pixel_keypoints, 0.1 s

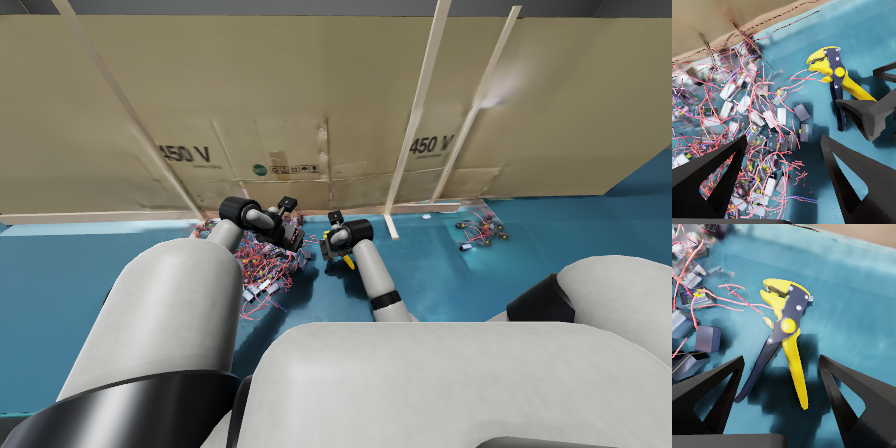R 9 86 702, -14 26 95, 95 -22 20, 89. L -152 50 633, 16 30 94, 93 27 -25, 89. Base. Camera 611, 0 -70 -71

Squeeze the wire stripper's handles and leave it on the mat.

R508527501487542501516531501 B500500500
